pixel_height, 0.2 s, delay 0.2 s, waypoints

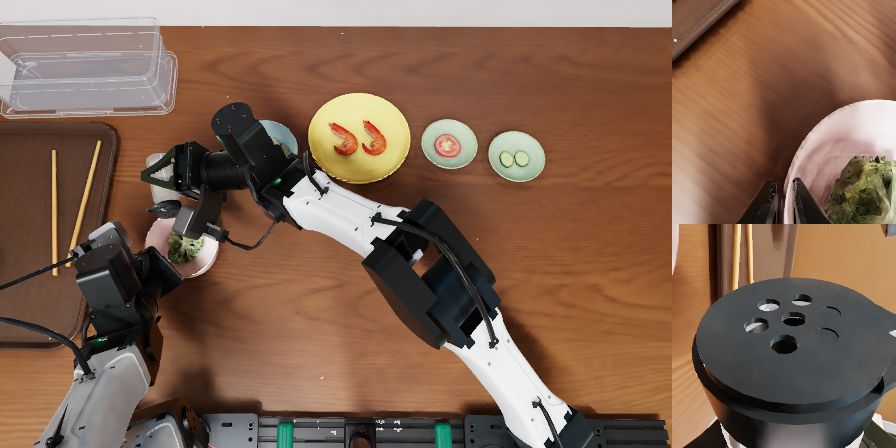R -271 663 310, -96 27 2, -27 -95 -13, 37. L -301 742 208, -23 69 69, 84 -22 50, 7. Camera 790, 0 94 34, 100 0 0

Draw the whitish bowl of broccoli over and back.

R148171137503499504463 L148257048500500500497
